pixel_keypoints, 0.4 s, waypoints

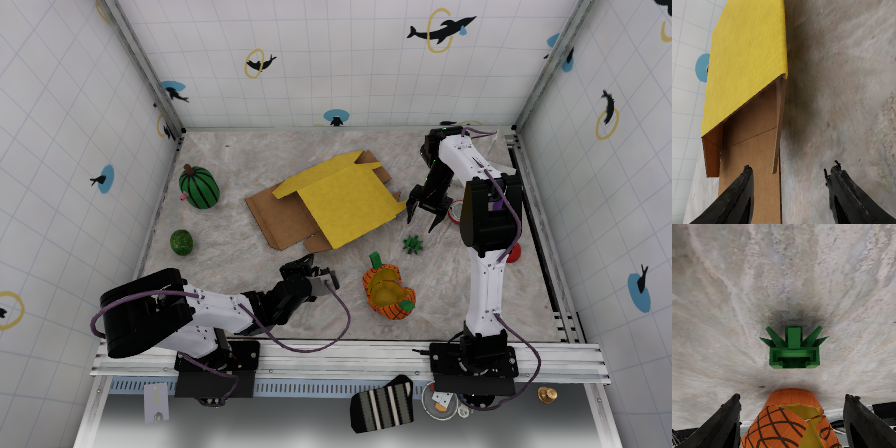R 226 -1 988, -20 79 58, 87 42 -27, 55. L -62 103 955, 36 -50 79, 30 86 41, 39. Camera 946, -3 -50 -87

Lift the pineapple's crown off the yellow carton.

R599444503569492504598511502 L455604500480571498473547502
